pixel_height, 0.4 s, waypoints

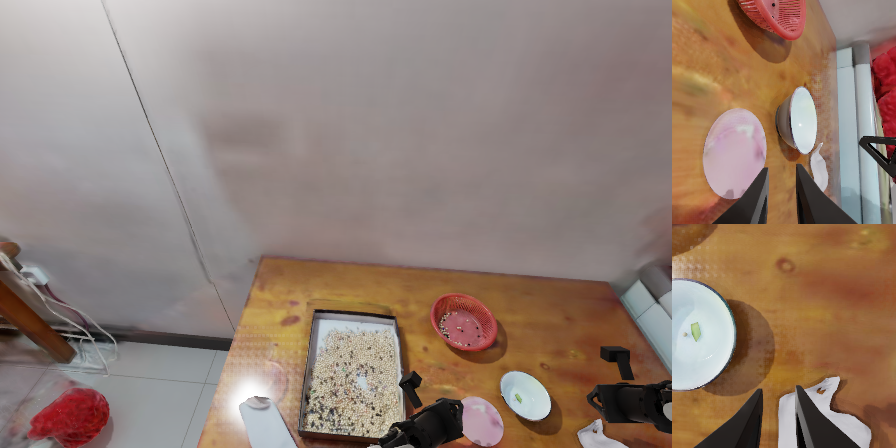R 573 762 280, -1 90 43, 100 1 1, 20. L 267 778 268, 74 41 53, 49 -87 -2, 17. Base. Camera 888, 1 67 74, 100 -1 0

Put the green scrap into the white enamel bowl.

R597399126500500500499 L456407114500500500501 B500500500
